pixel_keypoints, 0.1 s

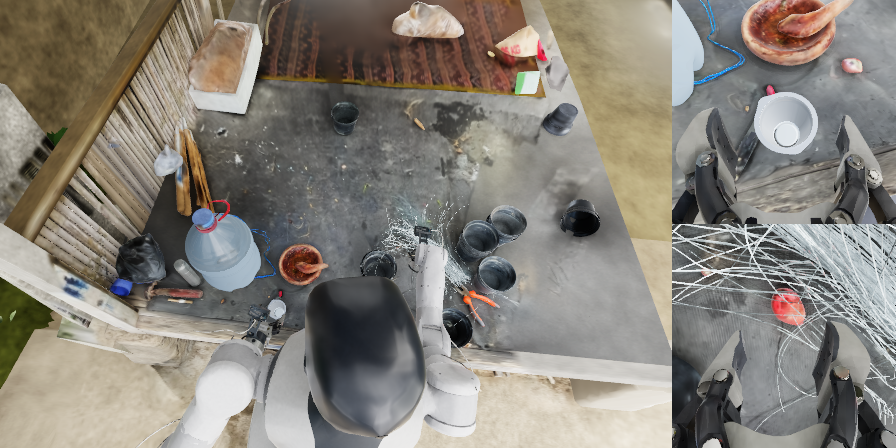R 350 138 1463, 6 8 99, 98 16 -7, 59. L -235 325 1285, 28 -58 77, 95 30 -13, 89. Camera 1415, 2 -47 -88

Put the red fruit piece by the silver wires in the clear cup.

R587549504573546503589550504 L423672501450638501425625500
